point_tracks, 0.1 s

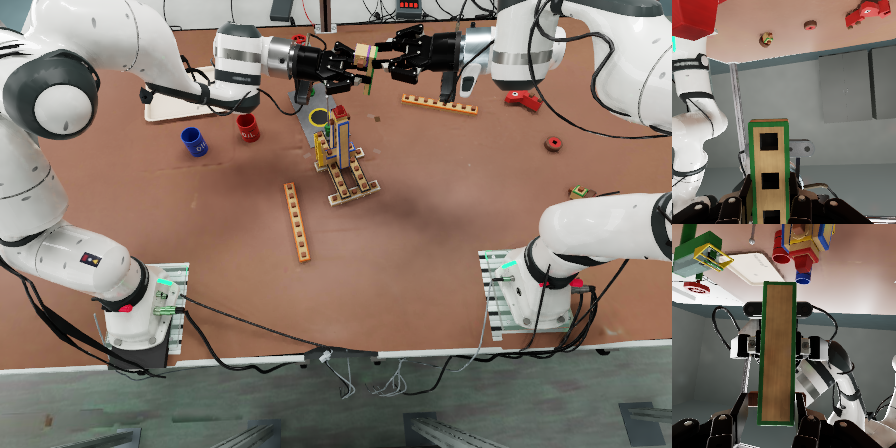R 93 -369 822, -95 -8 29, -17 94 -30, 43. L 73 -351 875, 98 18 -3, 18 -94 30, 31. Camera 1030, -1 -39 -92
0: (434.7, 52.9, 0.787)
1: (380.3, 44.2, 0.831)
2: (376.3, 67.4, 0.812)
10: (316.9, 65.2, 0.878)
11: (369.1, 64.8, 0.882)
12: (365.7, 82.8, 0.867)

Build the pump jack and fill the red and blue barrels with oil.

0: (448.1, 52.8, 0.779)
1: (392.4, 44.4, 0.823)
2: (388.7, 67.4, 0.804)
10: (317.6, 69.3, 0.879)
11: (368.4, 76.1, 0.884)
12: (367.1, 83.2, 0.878)
